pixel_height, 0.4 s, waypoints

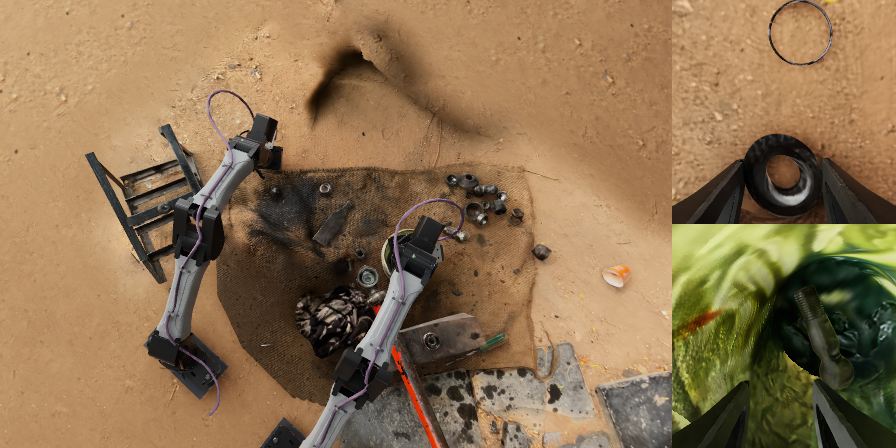R 168 1004 190, -1 96 29, 15 29 -95, 39. L -208 1089 495, 2 94 34, 100 0 -8, 49. Camera 1100, 0 97 26, 100 0 0

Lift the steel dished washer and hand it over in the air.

R401250128504500498499 L267150075508499480495
